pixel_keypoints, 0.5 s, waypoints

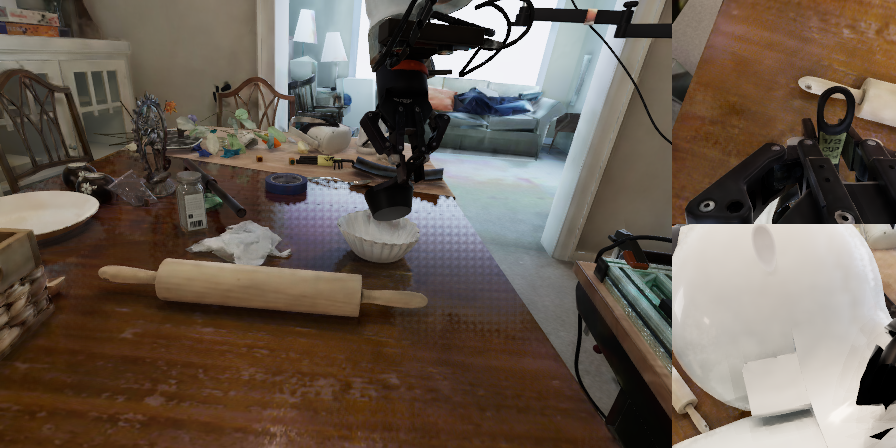R 106 -72 550, 7 99 -14, -97 4 -23, 22. Camera 332, 7 -91 -41

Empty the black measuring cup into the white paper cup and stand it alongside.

R557315560576416518564417527
